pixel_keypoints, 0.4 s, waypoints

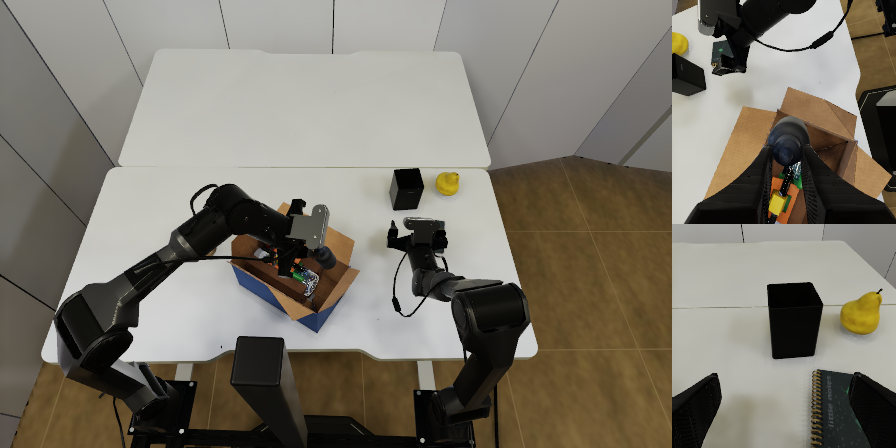R 194 5 1044, -2 -56 83, 100 2 4, 89. L -42 48 794, 51 33 80, -15 95 -29, 19. Camera 997, 3 -54 -84

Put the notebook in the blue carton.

R592566525565519526609526520 L448520517482559516484545511
